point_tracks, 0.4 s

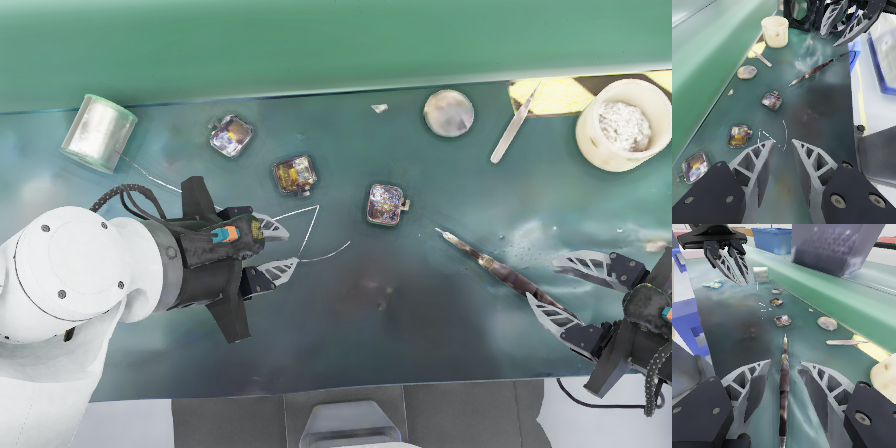R 211 61 726, -67 -34 66, 56 -82 14, 38. L -53 25 726, 60 -5 80, 30 94 -17, 20. Camera 812, 0 -17 -99
0: (671.0, 340.9, 0.647)
1: (536.9, 311.0, 0.722)
2: (567.6, 261.6, 0.730)
10: (189.0, 261.4, 0.630)
11: (288.0, 269.3, 0.723)
12: (276.2, 231.0, 0.729)

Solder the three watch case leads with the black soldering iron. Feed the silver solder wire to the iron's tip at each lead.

done
